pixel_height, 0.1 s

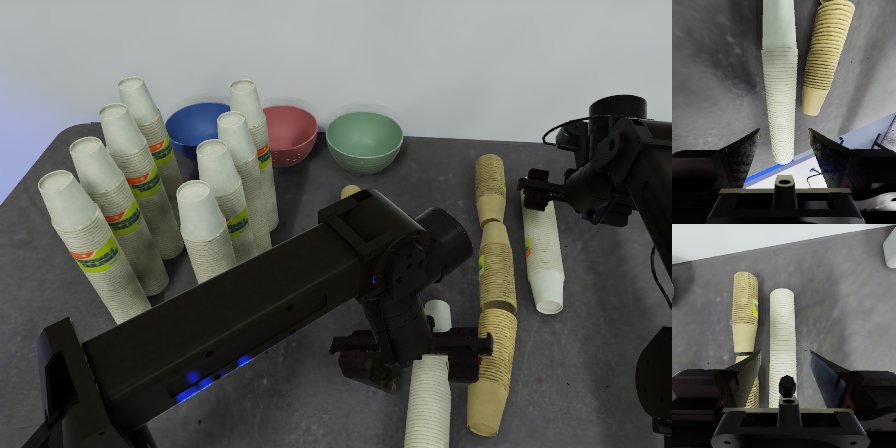R 348 518 516, 6 87 49, 97 6 -23, 67. L 98 520 230, 31 93 -18, 92 -35 -20, 67. Camera 607, 0 73 68, 100 0 0

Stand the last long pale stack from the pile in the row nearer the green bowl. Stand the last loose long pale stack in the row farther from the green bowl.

R560211085501499499499 L421390082500499502499
